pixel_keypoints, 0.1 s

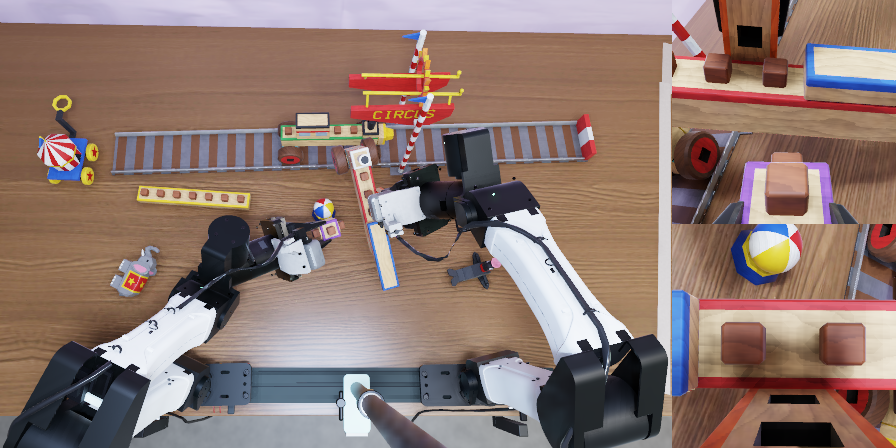R 93 -41 802, -60 -5 80, -24 -94 -24, 31. L -25 15 800, 84 -32 44, 27 95 18, 31. Camera 912, 2 -28 -96

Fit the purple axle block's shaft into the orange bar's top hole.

R609463498554471492552454501 L435535478503504465499487470
